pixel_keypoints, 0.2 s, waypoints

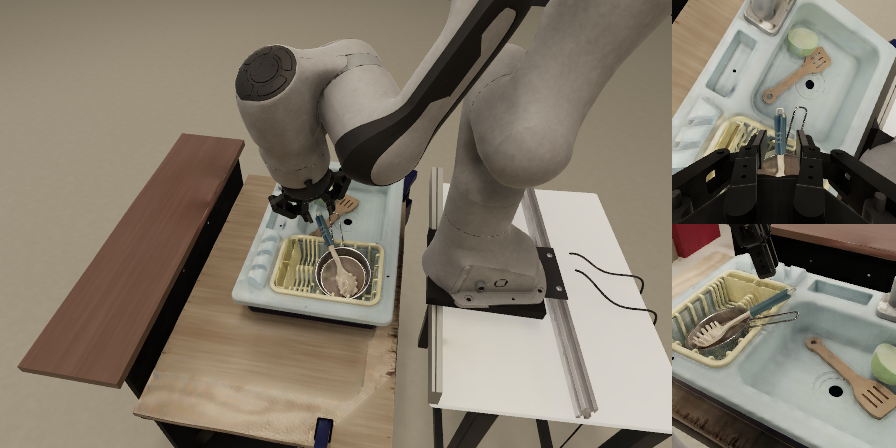R -31 -24 752, 13 41 90, 92 -38 4, 30. Camera 688, 1 -70 -71

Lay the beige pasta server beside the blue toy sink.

R469433507471493507495477506
